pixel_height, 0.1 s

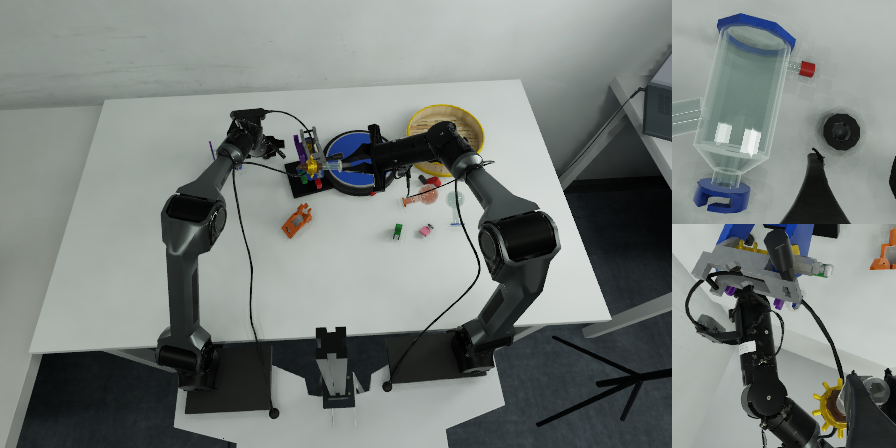R 18 710 518, -83 53 15, 7 38 -92, 14. L -222 864 684, -4 88 48, 100 0 9, 40. Camera 924, -1 89 46, 100 1 0

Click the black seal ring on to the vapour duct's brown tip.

R349165214500500500486 L263149061502501500501
